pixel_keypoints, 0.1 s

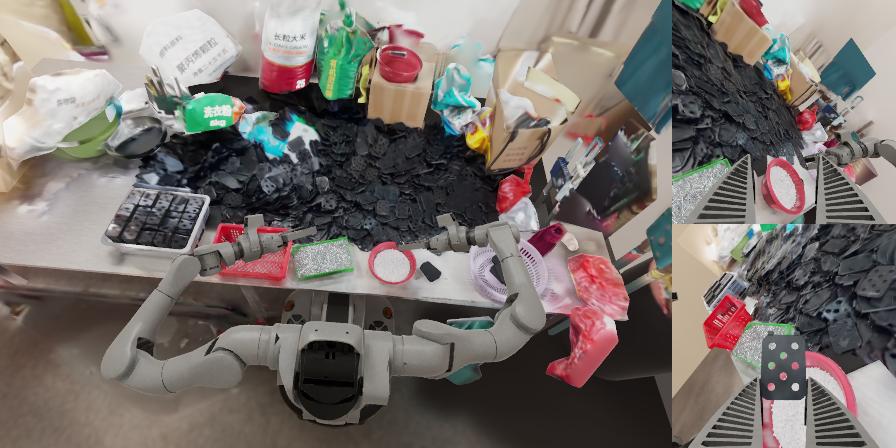R 262 84 1360, -80 16 57, 56 -13 82, 50. L -100 21 1223, 81 -24 53, 54 0 -84, 73. Camera 1346, 1 -54 -84

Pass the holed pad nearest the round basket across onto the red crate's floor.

R593536495558539486563538483 L445520526484507514473509518
